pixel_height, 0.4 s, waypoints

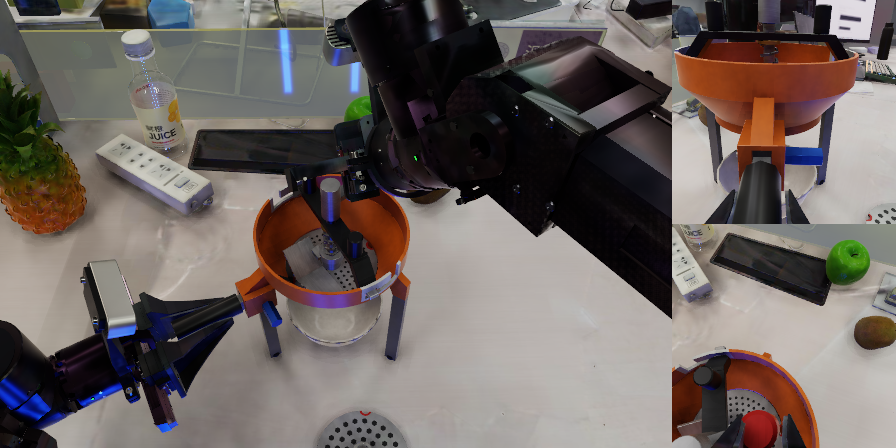R 29 341 368, -23 69 68, 95 1 31, 17. L -116 477 291, 88 -4 48, 48 1 -88, 20. Camera 604, 0 76 65, 100 0 0

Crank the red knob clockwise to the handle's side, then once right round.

R368163257498498499483 L218315126500500500480
